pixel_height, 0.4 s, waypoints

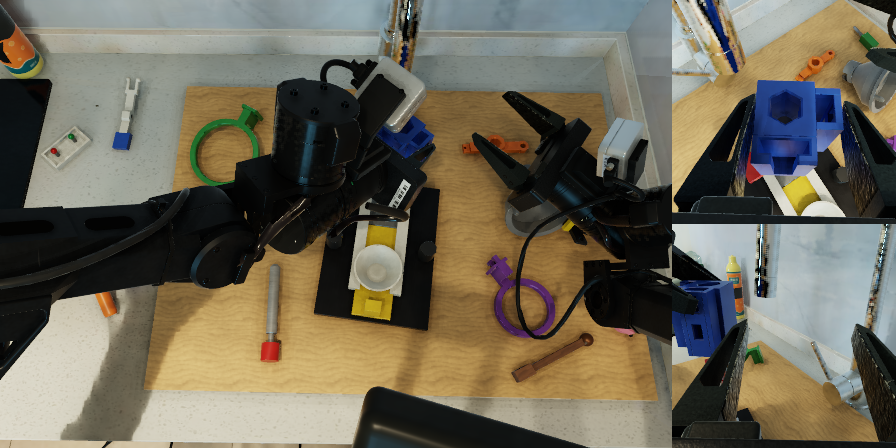R 170 485 299, -77 -27 58, 59 2 80, 60. L 70 472 274, 59 46 66, 74 0 -67, 46. Camera 706, 0 93 36, 100 0 0

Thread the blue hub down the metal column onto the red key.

R497123221500500500501 L403144221500500500486
